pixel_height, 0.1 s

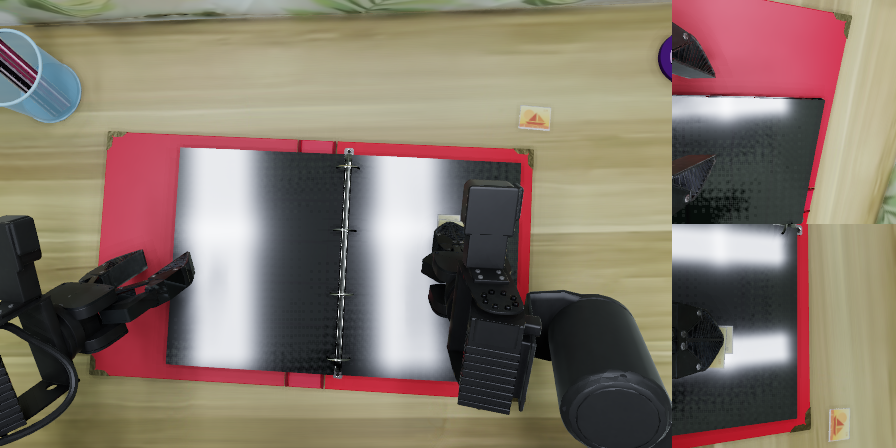R 118 690 25, 1 91 42, 100 2 -6, 0. L -238 666 -7, 36 83 42, 93 -38 -4, 70. Camera 720, -4 100 6, 100 4 0

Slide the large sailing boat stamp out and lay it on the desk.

R461231035502500513500 L165261054500500500499
